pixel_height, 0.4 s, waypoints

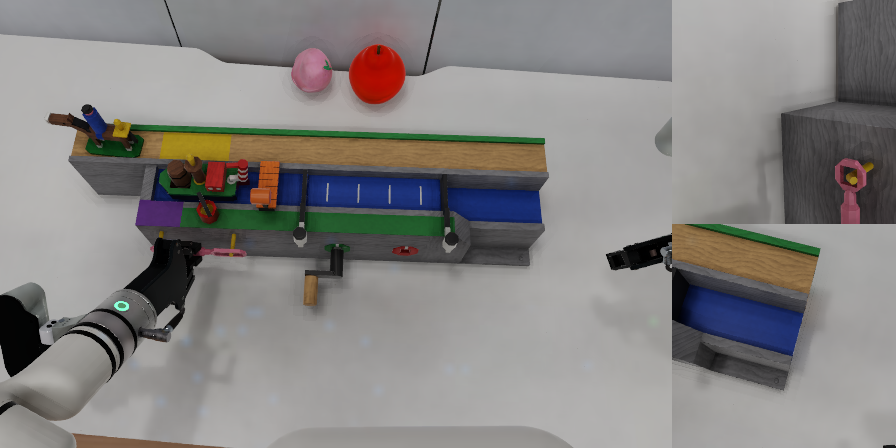R 329 601 209, -6 98 20, 96 0 28, 39. L -179 682 238, 22 69 69, 2 -71 70, 10. Camera 771, 0 93 38, 100 0 0

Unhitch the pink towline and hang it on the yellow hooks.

R637254170500500500501 L194251087500500500490
